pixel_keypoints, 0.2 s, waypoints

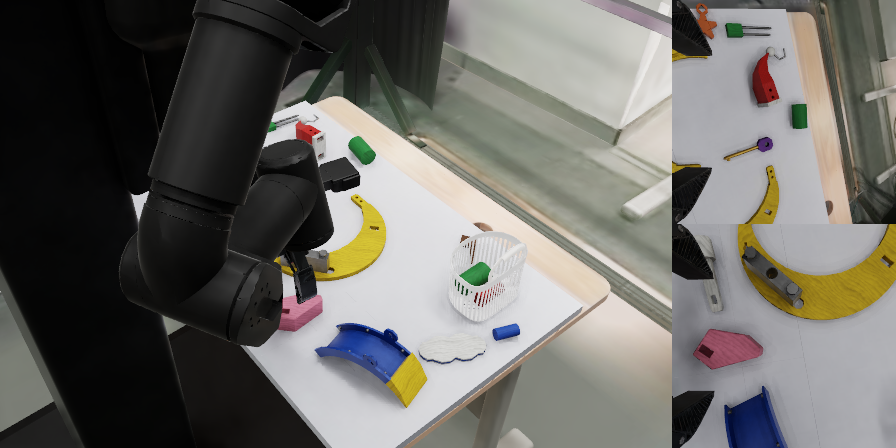R -69 97 1112, 5 69 73, 47 62 -62, 107. L -146 -221 1309, 53 49 70, 38 60 -70, 107. Camera 898, 0 -73 -68

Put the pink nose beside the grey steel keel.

R448514499439551501473636496 L377258502428345503408293504
